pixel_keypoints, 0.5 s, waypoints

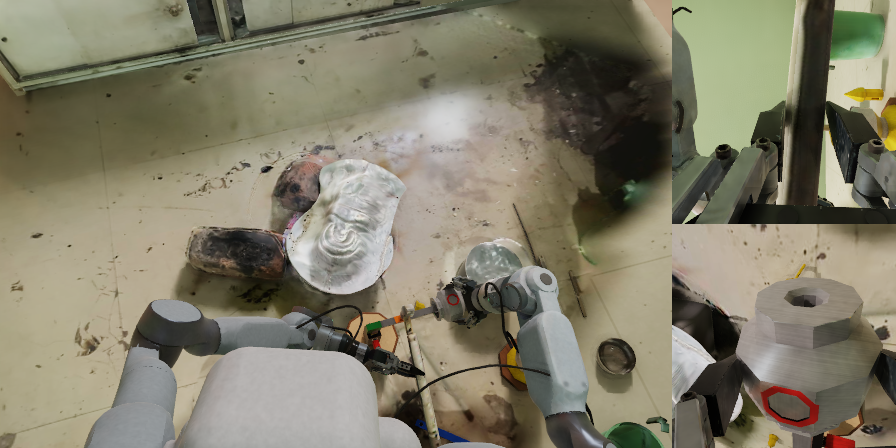R 282 201 1361, -38 24 89, 28 95 -13, 78. L 187 338 1233, 95 29 -14, 0 45 89, 27. Camera 1476, 2 -45 -89

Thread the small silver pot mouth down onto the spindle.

R642612501610604499617637503 L526686448578714440580711458
